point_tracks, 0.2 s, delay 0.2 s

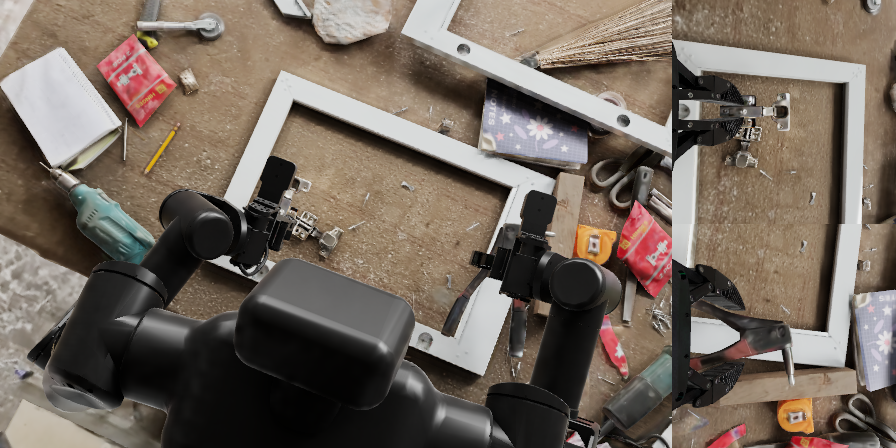R 306 80 1435, 6 5 100, 96 29 -7, 78. L -108 -9 1469, 12 -12 99, 93 36 -7, 17. Camera 1525, 0 -17 -99
0: (514.0, 268.3, 1.315)
1: (477.2, 260.0, 1.438)
2: (529.3, 275.5, 1.431)
10: (265.2, 226.9, 1.351)
11: (287.5, 222.7, 1.468)
12: (269.2, 215.7, 1.470)

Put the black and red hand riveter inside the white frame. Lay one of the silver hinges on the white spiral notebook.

0: (453.8, 221.8, 1.348)
1: (432.7, 219.9, 1.469)
2: (462.1, 229.1, 1.466)
10: (208.0, 196.0, 1.359)
11: (225.5, 189.9, 1.478)
12: (215.0, 189.0, 1.478)
